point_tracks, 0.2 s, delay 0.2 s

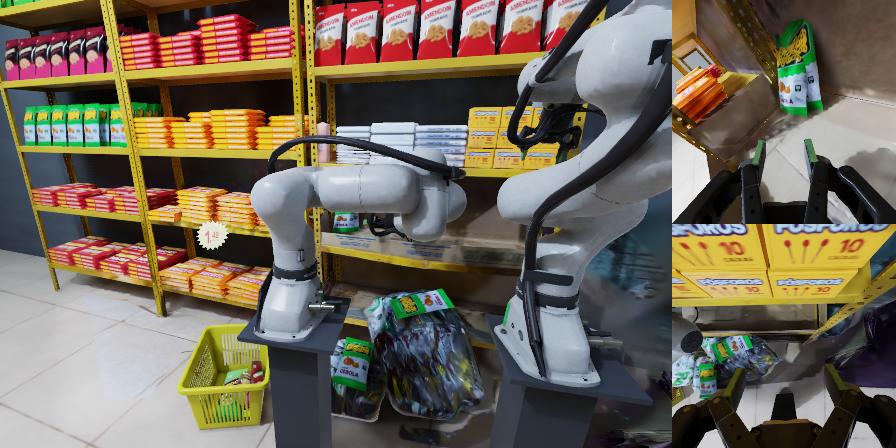R 620 -195 948, 11 71 70, 97 9 -24, 91. L 151 0 1397, -66 4 75, 73 27 63, 50. Camera 1032, -1 -96 -29
0: (554.4, 123.1, 0.865)
1: (519.4, 159.3, 0.962)
2: (560.4, 160.6, 0.935)
10: (390.8, 222.7, 1.307)
11: (374.7, 226.0, 1.419)
12: (364.4, 221.7, 1.375)

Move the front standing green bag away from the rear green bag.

10: (390.8, 225.4, 1.340)
11: (374.4, 228.6, 1.451)
12: (364.6, 224.3, 1.406)
